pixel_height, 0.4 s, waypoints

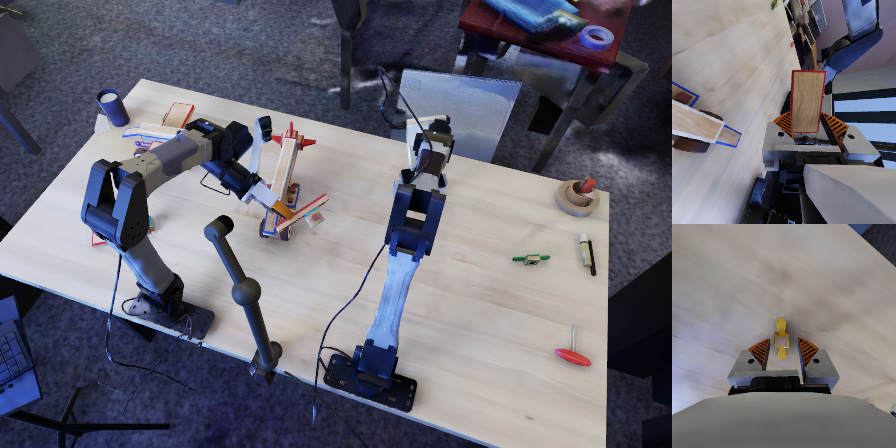R 225 1010 725, -3 98 17, 98 0 19, 58. L -110 818 538, 79 37 -48, 13 -88 -46, 63. Camera 1037, 0 85 53, 100 0 0

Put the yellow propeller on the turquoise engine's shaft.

R415199021499500500499 L285216220500500500459
